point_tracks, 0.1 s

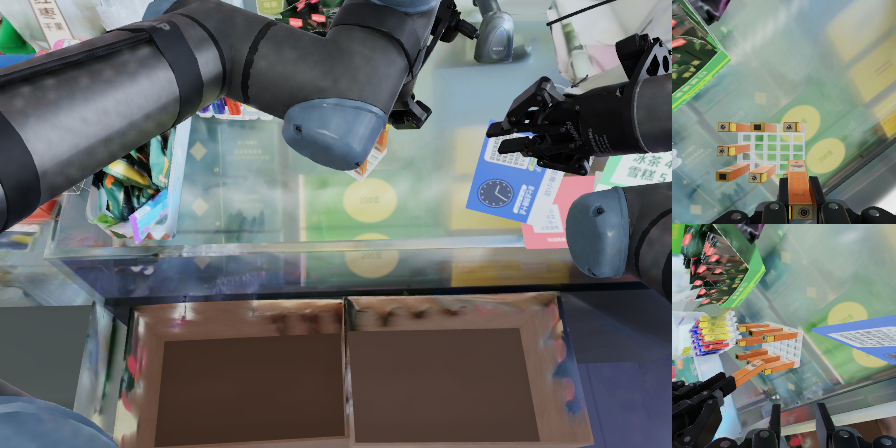R 209 -108 679, -63 1 78, 61 63 49, 28. L 55 -147 731, 1 18 98, 81 58 -12, 18. Camera 753, 1 -45 -89
0: (599.9, 122.6, 0.586)
1: (494.1, 123.9, 0.667)
2: (511.9, 150.9, 0.691)
10: (383.6, 74.3, 0.613)
11: (388.5, 122.6, 0.728)
12: (365.5, 107.1, 0.733)

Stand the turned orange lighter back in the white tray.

0: (605.6, 118.5, 0.583)
1: (502.1, 126.0, 0.672)
2: (522.6, 152.6, 0.692)
10: (384.4, 91.9, 0.655)
11: (381.7, 130.2, 0.773)
12: (370.2, 122.1, 0.774)
